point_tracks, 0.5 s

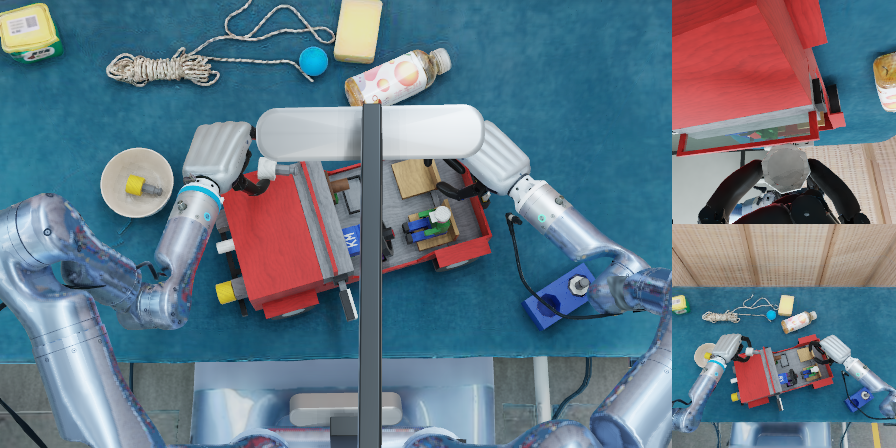R 147 -73 1237, -82 39 43, -47 -87 -11, 28, tips -31 99 111, -51 120 134, -53 87 95, -55 85 65, -70 83 53. L -101 -79 1204, 75 19 64, 7 -98 21, 31, tips 21 99 116, 44 120 138, 38 76 82, 48 75 63, 62 70 51. Camera 1346, 0 -25 -97
0: (508.7, 139.9, 1.186)
1: (442.5, 188.8, 1.239)
2: (427.8, 160.4, 1.234)
3: (-0.031, 0.099, 0.111)
4: (-0.051, 0.120, 0.134)
5: (-0.053, 0.087, 0.095)
6: (-0.055, 0.085, 0.065)
7: (-0.070, 0.083, 0.053)
10: (194.7, 148.7, 1.128)
11: (267.5, 152.5, 1.209)
12: (264.4, 186.2, 1.199)
13: (0.021, 0.099, 0.116)
14: (0.044, 0.120, 0.138)
15: (0.038, 0.076, 0.082)
16: (0.048, 0.075, 0.063)
17: (0.062, 0.070, 0.051)

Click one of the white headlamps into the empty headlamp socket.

0: (501.0, 134.2, 1.181)
1: (445.7, 188.9, 1.250)
2: (424.4, 160.5, 1.242)
3: (-0.030, 0.099, 0.110)
10: (144.5, 175.4, 1.145)
11: (223.2, 179.5, 1.214)
12: (223.0, 192.9, 1.211)
13: (0.022, 0.099, 0.117)
